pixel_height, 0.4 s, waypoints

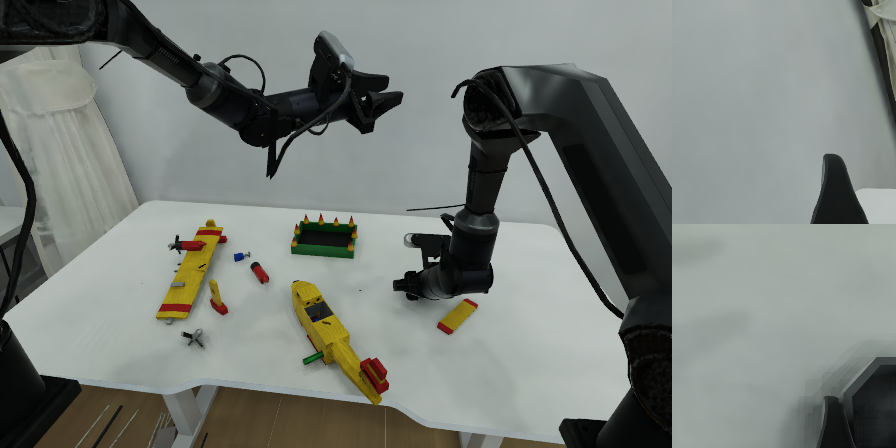R 177 494 553, -6 72 69, 100 1 8, 46. L 84 112 593, 92 -11 38, 39 37 -84, 40. Camera 511, 0 52 85, 100 0 0

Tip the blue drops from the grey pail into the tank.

R420287016499499501511 L389090398500500500501
